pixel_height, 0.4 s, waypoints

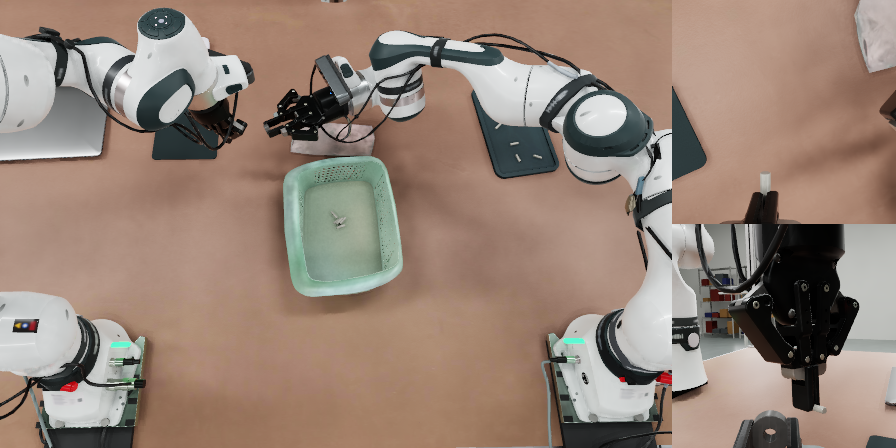R -146 890 556, -90 0 -44, -44 1 90, 22. L -242 895 537, 6 100 5, 91 -4 -41, 5. Camera 1035, 0 94 35, 100 1 0

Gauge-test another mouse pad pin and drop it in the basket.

R271128145500500500478 L256135159499520500495
